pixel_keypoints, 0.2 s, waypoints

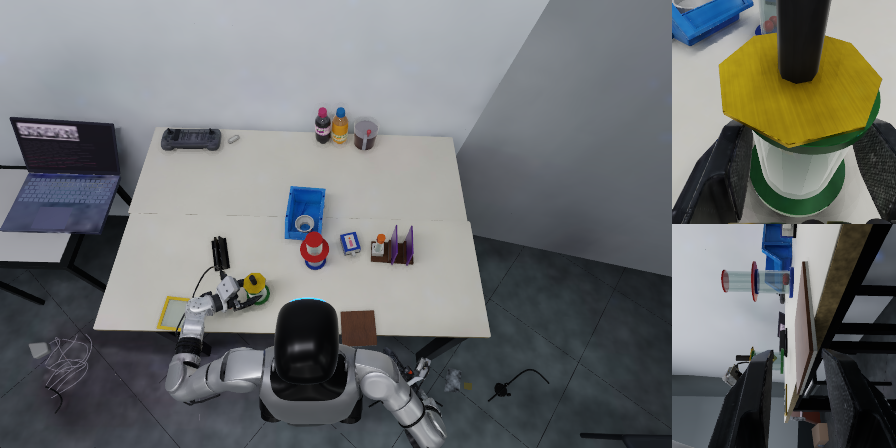R 147 371 1070, -51 -76 40, 1 46 89, 29. L -241 192 1091, 79 -24 56, 52 75 -41, 52. Camera 1129, 2 -48 -88

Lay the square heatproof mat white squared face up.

R571752504548693508546697500 L380619500422603508417590492
